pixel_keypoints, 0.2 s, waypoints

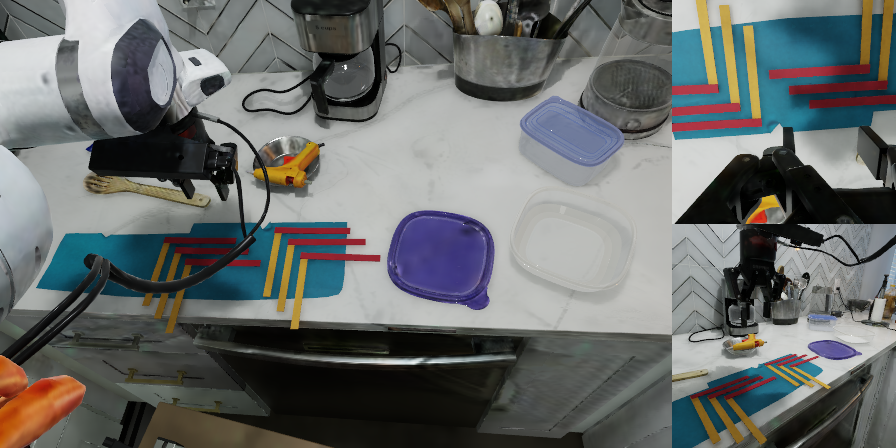R -195 -49 710, 10 57 82, -99 -5 15, 50. Camera 702, -12 -57 -81

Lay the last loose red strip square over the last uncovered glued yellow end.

R348365509399450508358450507
